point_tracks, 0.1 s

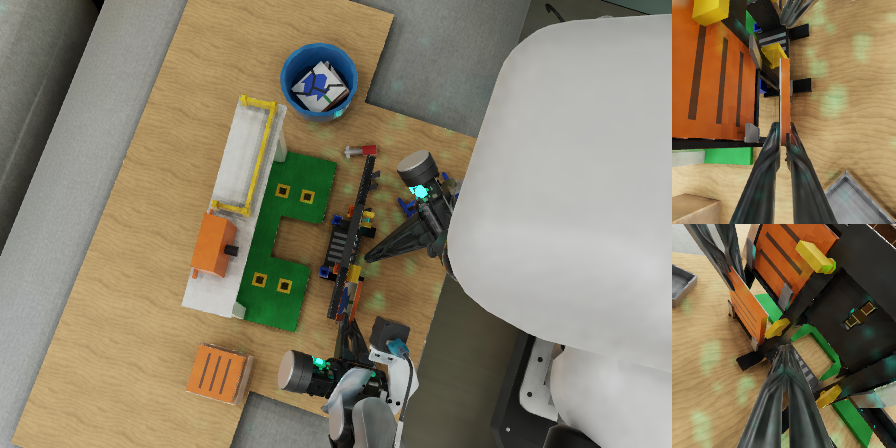R 48 35 879, -87 47 17, -50 -80 -34, 0. L 16 113 870, -7 -63 77, 90 29 32, 6. Camera 955, 0 -18 -98
0: (470.1, 205.0, 0.858)
1: (381.3, 260.8, 0.882)
2: (373.0, 247.3, 0.875)
10: (360.3, 408.5, 0.778)
11: (360.3, 325.2, 0.874)
12: (340.2, 319.7, 0.866)

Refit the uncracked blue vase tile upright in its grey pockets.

0: (470.0, 204.9, 0.858)
1: (381.3, 260.8, 0.882)
2: (373.0, 247.4, 0.875)
10: (359.9, 408.2, 0.781)
11: (357.9, 324.7, 0.876)
12: (342.3, 320.4, 0.870)
